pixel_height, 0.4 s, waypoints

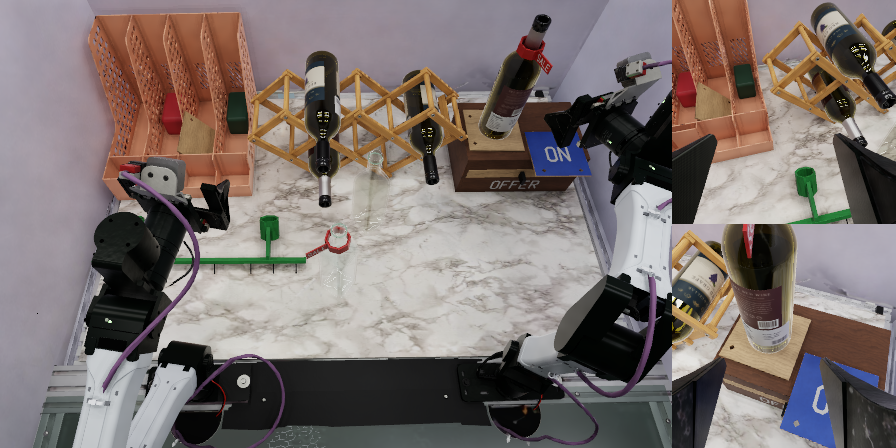R 424 626 588, -35 17 92, 94 1 35, 69. L -217 601 418, 19 0 98, 98 0 -19, 86. Camera 941, 0 87 49, 100 0 0

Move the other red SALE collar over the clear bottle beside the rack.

R557074358519495507505 L198180339500500500501
